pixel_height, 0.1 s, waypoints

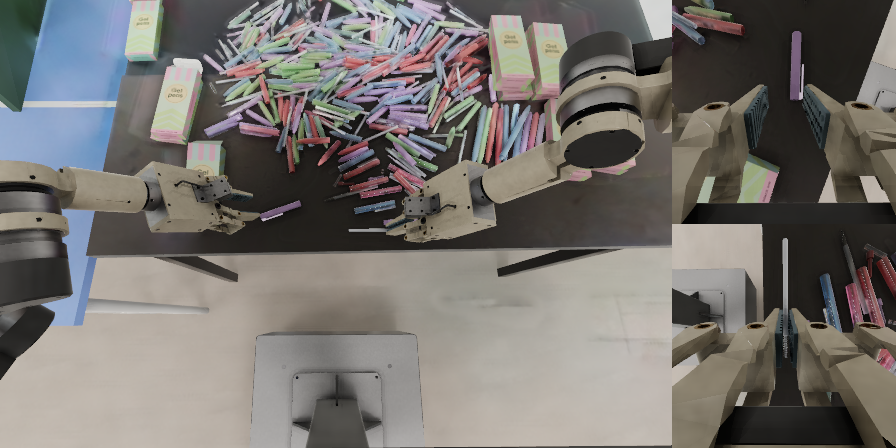R 103 533 148, -42 91 0, 0 0 100, 4. L -158 536 188, 41 88 24, 39 7 -92, 30. Base. Head 0 74. Camera 592, 0 96 28, 100 0 0

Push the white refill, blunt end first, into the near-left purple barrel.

R395228059499502500496 L255212056495495494499 B499500501 E500499
